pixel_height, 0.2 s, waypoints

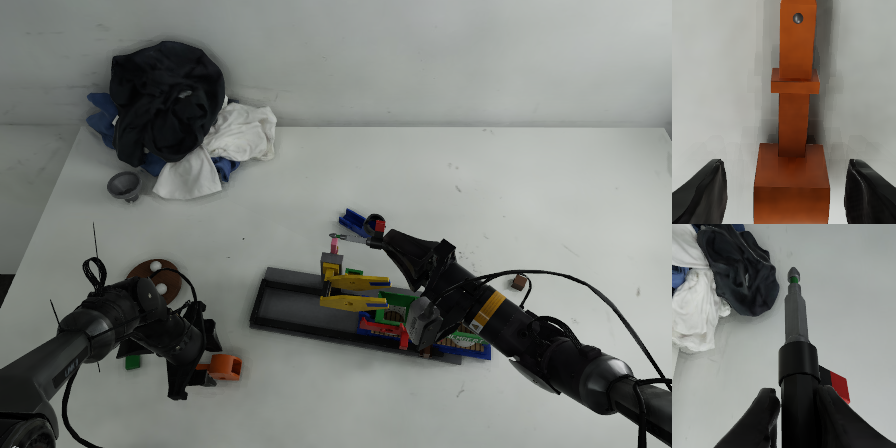R 78 530 337, -72 0 70, -5 -100 -5, 14. L -201 737 244, 25 97 -1, 3 1 100, 49. Camera 774, 0 82 57, 100 0 0

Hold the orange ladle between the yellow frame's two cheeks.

R394244244500500500489 L216366023501501499501
